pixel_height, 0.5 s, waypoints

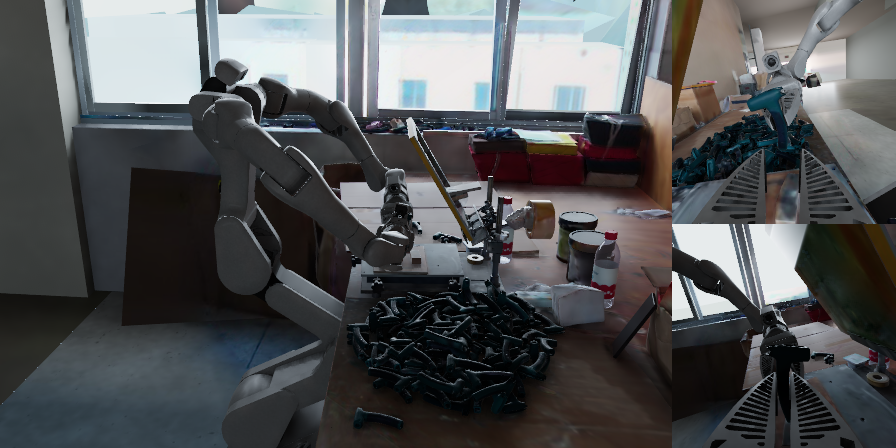R 177 648 1743, 13 19 97, 97 17 -17, 17. L 182 685 1801, -7 18 -98, -99 14 10, 44. Base. Camera 809, 0 34 94, 100 0 0

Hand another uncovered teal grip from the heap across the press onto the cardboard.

R397227161505498497484 L397234129495502500501 B500500500
